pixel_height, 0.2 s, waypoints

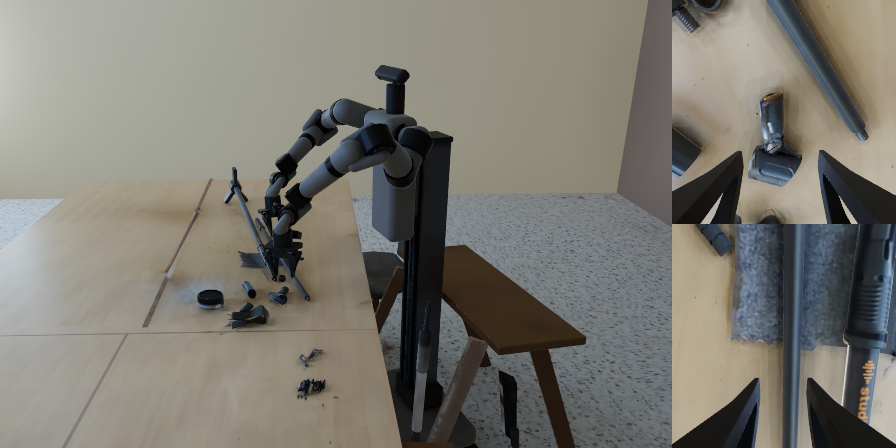R -212 769 2010, 8 98 -20, -94 1 -33, 30. L -153 758 1652, 2 100 -1, 96 -2 -28, 49. Camera 833, 0 34 94, 100 0 0

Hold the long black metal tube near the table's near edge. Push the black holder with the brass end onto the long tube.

R275233065501500502499 L284275067500500502501
